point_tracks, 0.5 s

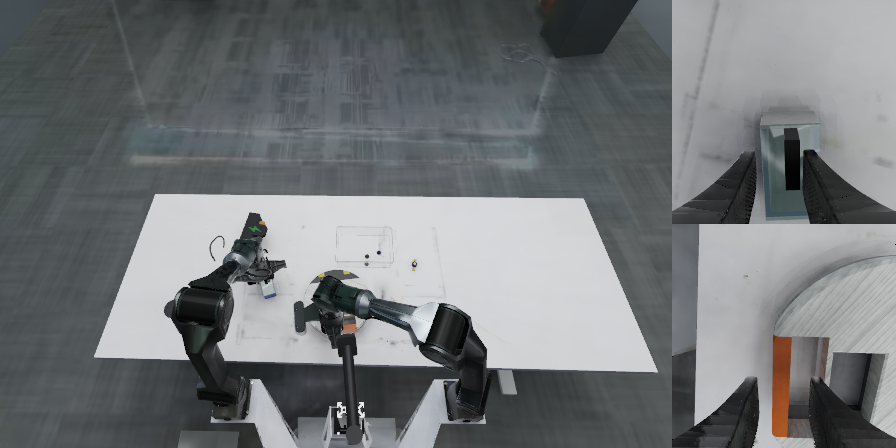R -10 272 961, 3 53 85, -13 -84 53, 28. L -227 171 1089, 0 47 88, 95 -27 14, 26. Camera 1059, -2 -53 -85
0: (330.3, 309.2, 0.859)
1: (333.4, 332.3, 0.948)
2: (331.2, 314.8, 0.973)
10: (254.8, 264.8, 0.983)
11: (270.0, 276.8, 1.093)
12: (255.3, 281.2, 1.086)

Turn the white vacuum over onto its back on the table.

0: (330.3, 309.3, 0.859)
1: (333.3, 332.3, 0.948)
2: (331.2, 315.0, 0.973)
10: (252.6, 260.0, 0.957)
11: (268.4, 272.5, 1.067)
12: (253.3, 277.1, 1.060)
